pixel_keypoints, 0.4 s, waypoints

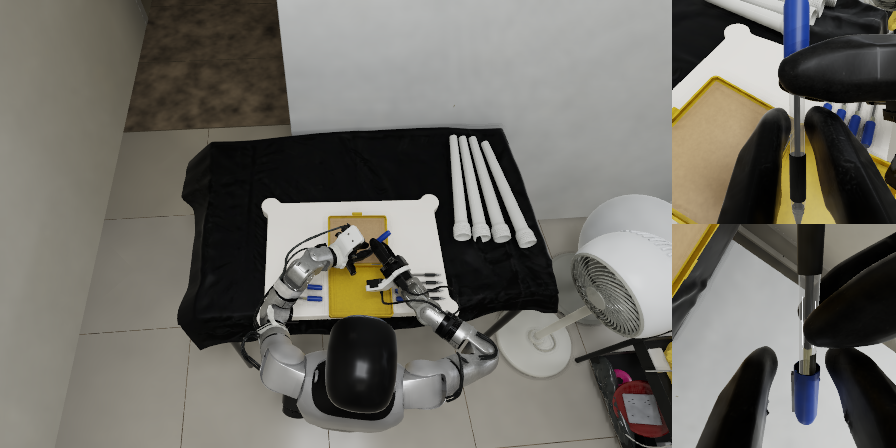R 106 51 1054, -52 -74 43, -47 -17 -86, 27. L 81 64 1054, 78 -12 62, 48 75 -45, 7. Camera 1155, 2 -48 -88

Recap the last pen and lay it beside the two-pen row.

R580604481556547485548544478 L488548502526543507522535503
